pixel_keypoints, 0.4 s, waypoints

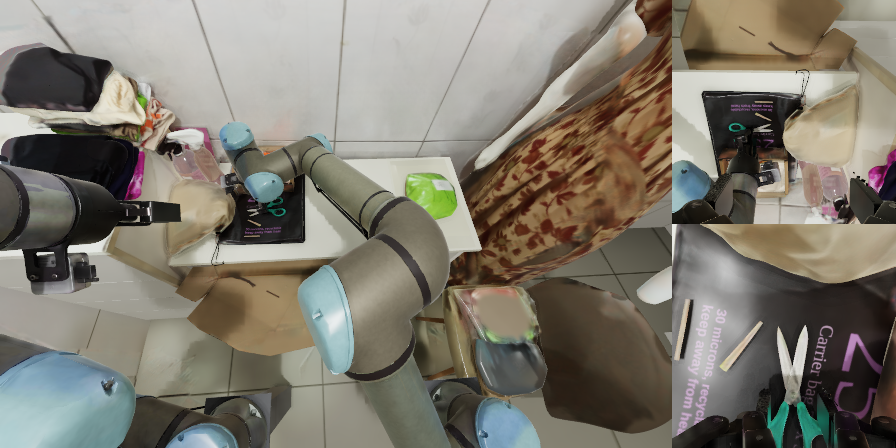R -242 -61 878, -4 46 89, -26 -86 43, 37. L -308 -13 431, -6 0 100, -100 4 -6, 87. Camera 798, 3 -46 -89

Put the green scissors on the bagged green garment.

R421446513430486514428467508
